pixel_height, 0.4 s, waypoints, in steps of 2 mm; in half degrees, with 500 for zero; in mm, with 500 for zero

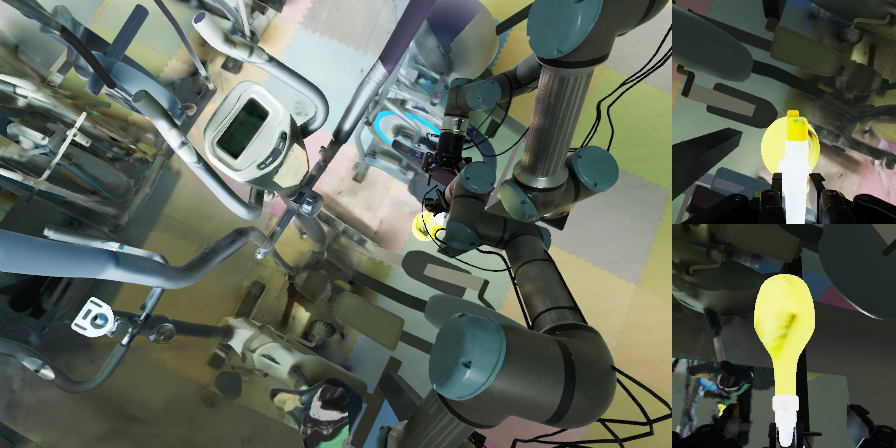R 335 1099 372, -13 43 -90, 99 0 -14, 88. L 319 1083 285, -1 100 -1, -99 0 15, 25. Camera 2052, 0 97 23, 100 0 0

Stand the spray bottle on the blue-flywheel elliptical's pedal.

R442188476500500500501 L442211488501499500475
